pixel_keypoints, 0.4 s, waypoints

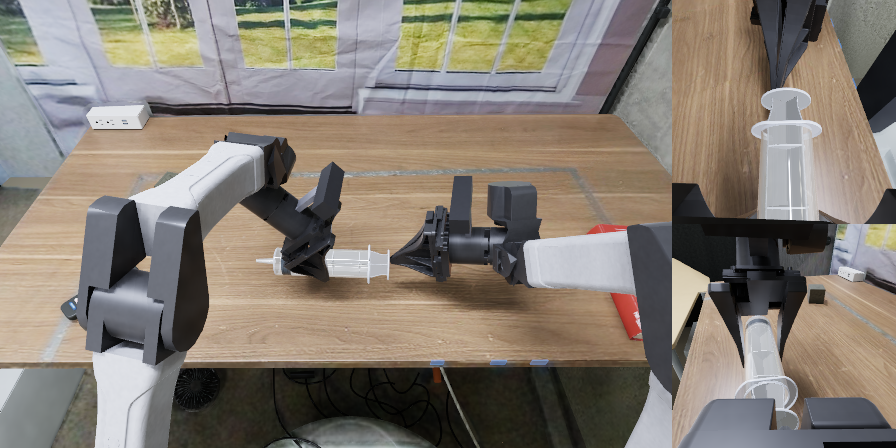R 103 61 691, -93 -2 36, 27 -71 66, 0. L -19 71 705, 72 56 41, -13 69 -71, 44. Camera 627, -1 -69 -72

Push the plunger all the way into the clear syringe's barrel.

R624565497549566496552553497 L434504501488569524489555479
